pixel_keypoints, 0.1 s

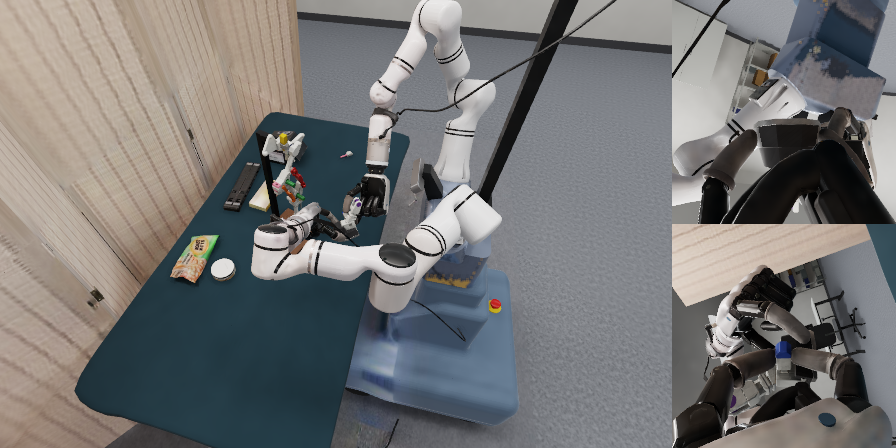R 25 -23 940, -70 55 -45, 24 78 58, 12, tips 14 97 113, 5 113 148, -8 77 94, -25 82 78, -43 76 77. L 11 19 913, 94 14 32, -21 -51 83, 49, tips 22 91 123, 44 132 144, 34 76 79, 51 74 70, 61 81 51. Camera 1053, 0 -64 -76

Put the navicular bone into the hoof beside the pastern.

R541454498510483498512493489t500500501i500500500l500500500 L456499502502505480504512525t500499501i500499500m500500500
